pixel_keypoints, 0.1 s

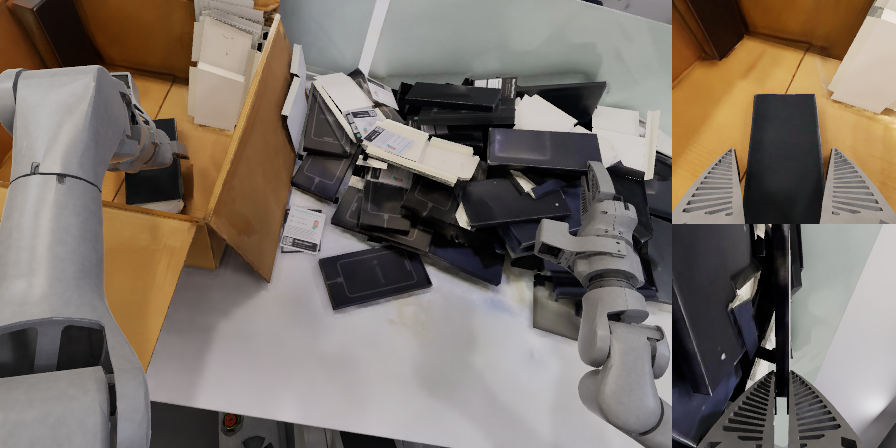R 463 -95 707, 28 -76 59, -11 -64 -76, 15. L -350 -125 736, -29 -4 96, 95 -15 28, 118. Camera 686, 18 -46 -87

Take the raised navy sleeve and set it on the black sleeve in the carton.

R764492485755424479758412495 L301384476355387480271398478
